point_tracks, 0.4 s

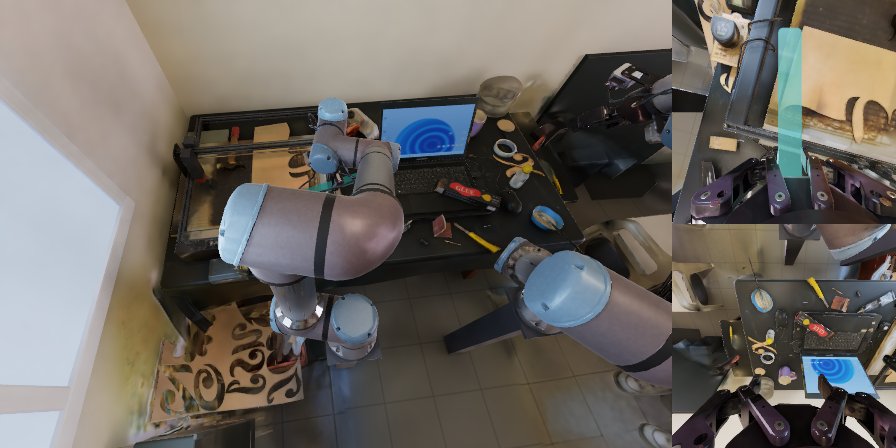R 664 -256 775, -7 3 100, -99 8 -8, 88. L -12 -141 1025, -1 50 87, -37 -81 46, 38. Camera 952, 1 -50 -87
0: (638.9, 107.3, 0.655)
1: (607.7, 125.7, 0.779)
2: (569.7, 127.9, 0.770)
10: (332.5, 159.8, 0.921)
11: (329.6, 177.4, 1.039)
12: (335.7, 189.8, 1.012)

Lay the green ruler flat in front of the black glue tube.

10: (381.2, 178.1, 0.898)
11: (375.2, 198.1, 1.007)
12: (377.2, 202.8, 0.998)
